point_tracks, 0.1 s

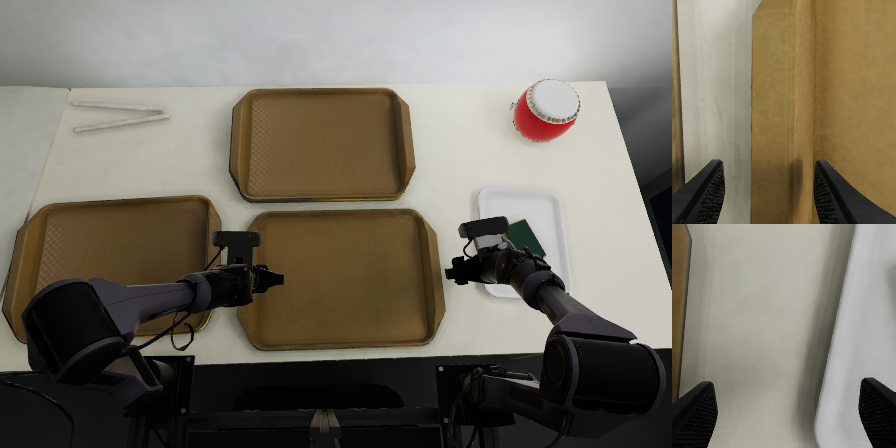R 295 85 911, 1 5 100, 99 -17 0, 75. L -194 109 914, -14 4 99, 99 2 14, 49. Camera 942, 2 -36 -93
0: (497.5, 267.4, 0.791)
1: (454.6, 268.6, 0.911)
2: (499.2, 260.8, 0.911)
10: (239.3, 281.2, 0.795)
11: (260.5, 275.9, 0.918)
12: (227.0, 275.9, 0.909)

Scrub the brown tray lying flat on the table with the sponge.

0: (522.6, 258.2, 0.790)
1: (472.8, 262.8, 0.908)
2: (519.8, 251.3, 0.912)
10: (237.0, 277.5, 0.792)
11: (262.5, 273.3, 0.913)
12: (230.8, 273.7, 0.910)
